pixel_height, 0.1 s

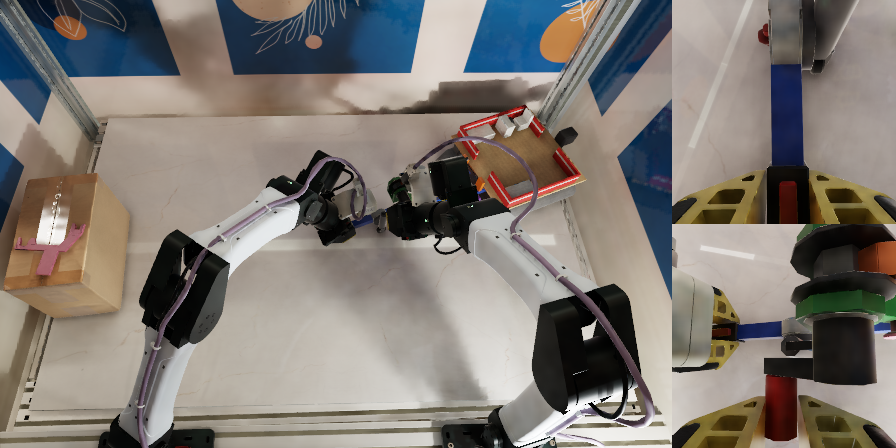R 123 792 441, -46 78 42, 88 33 34, 14. L 25 863 462, 47 86 19, 38 0 -93, 18. Camera 905, 0 88 48, 100 0 0

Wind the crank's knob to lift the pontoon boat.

R396217126501499503486 L347227042500500500489
